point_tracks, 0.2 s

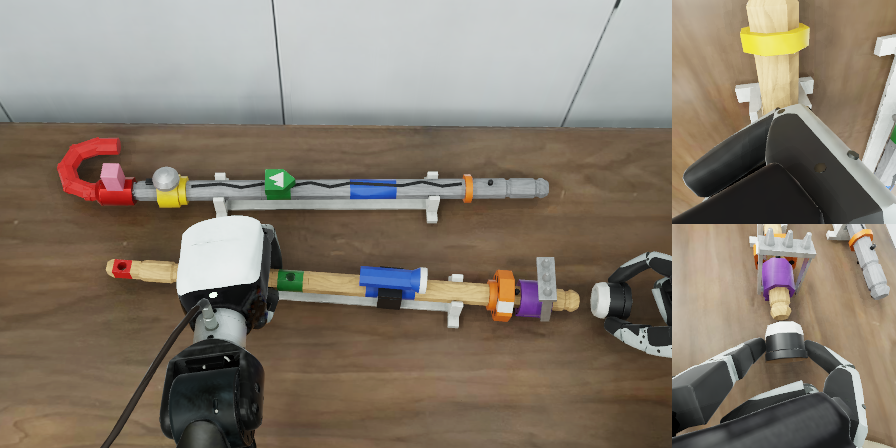R 299 83 856, -61 12 78, 17 -94 28, 36, tips -5 128 181, -7 182 177, -16 123 109, -30 128 112, -51 130 118. L -69 61 880, 34 34 88, 13 -94 31, 21, tips 46 140 167, 43 180 163, 39 129 100, 54 130 101, 76 130 103. Camera 844, 0 -46 -89
0: (725.4, 295.3, 0.762)
1: (612.3, 326.6, 0.848)
2: (616.2, 276.1, 0.864)
3: (-0.005, 0.128, 0.181)
4: (-0.007, 0.182, 0.177)
5: (-0.016, 0.123, 0.109)
6: (-0.030, 0.128, 0.112)
7: (-0.051, 0.130, 0.118)
10: (222.8, 245.1, 0.775)
11: (276.0, 261.3, 0.887)
12: (270.4, 297.4, 0.874)
13: (0.046, 0.140, 0.167)
14: (0.043, 0.180, 0.163)
15: (0.039, 0.129, 0.100)
16: (0.054, 0.130, 0.101)
17: (0.076, 0.130, 0.103)

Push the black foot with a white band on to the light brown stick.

0: (720.6, 295.9, 0.768)
1: (609.0, 310.0, 0.858)
2: (610.5, 292.0, 0.864)
3: (-0.006, 0.128, 0.181)
5: (-0.016, 0.124, 0.109)
10: (222.8, 245.3, 0.775)
11: (274.6, 270.6, 0.883)
12: (271.8, 288.1, 0.877)
